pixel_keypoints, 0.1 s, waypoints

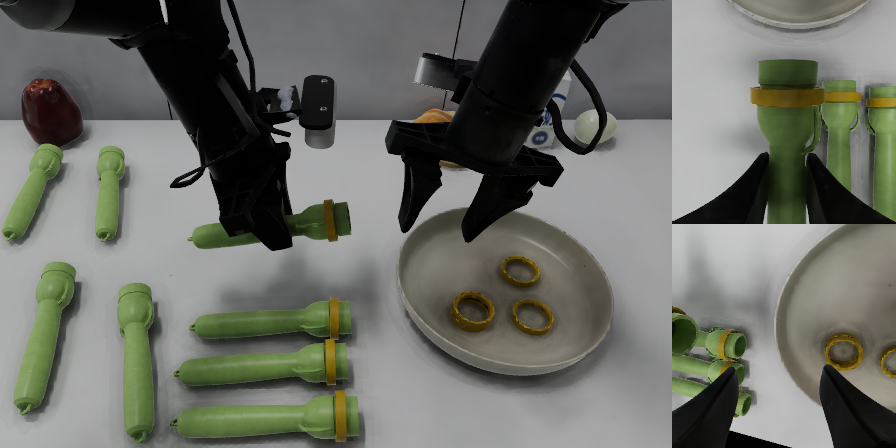R 90 -4 466, -28 74 61, 96 17 23, 52. L -52 3 492, 30 71 64, 1 66 -75, 20. Camera 429, 1 -73 -68

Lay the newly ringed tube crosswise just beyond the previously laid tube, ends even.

R684349501588517510659529503 L400373527445542539445514516
